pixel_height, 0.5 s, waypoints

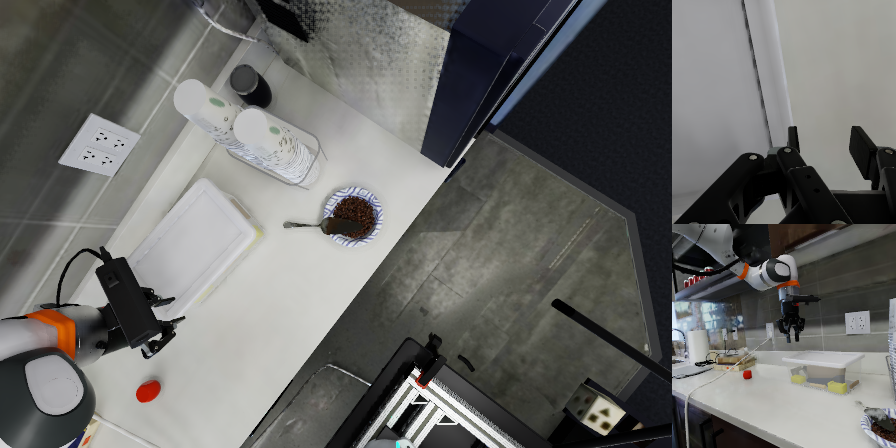R -449 538 -145, 4 100 -2, 57 -4 -82, 43. Camera 758, -19 98 6, 98 19 0

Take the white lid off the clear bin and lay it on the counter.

R168297210502478504501
